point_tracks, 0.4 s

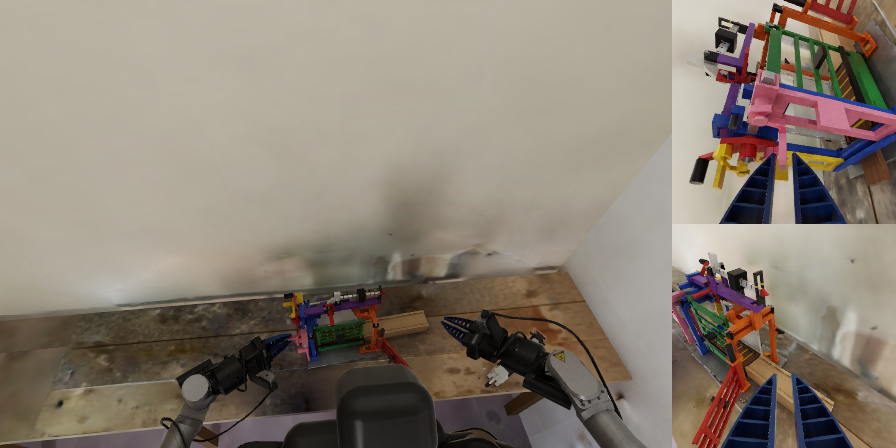R 312 277 977, -71 -24 66, 64 -59 48, 12. L -149 347 1059, 79 -37 49, 9 86 50, 14. Camera 1203, -3 -65 -76
0: (490.0, 342.6, 0.898)
1: (444.2, 326.9, 0.969)
2: (449.8, 318.5, 0.984)
10: (251.2, 360.1, 1.000)
11: (288.1, 342.0, 1.067)
12: (286.3, 334.3, 1.050)

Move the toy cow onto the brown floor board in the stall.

0: (489.9, 342.6, 0.898)
1: (444.2, 326.8, 0.969)
2: (449.7, 318.6, 0.984)
10: (240.7, 366.4, 0.985)
11: (278.6, 347.4, 1.052)
12: (276.7, 339.8, 1.035)
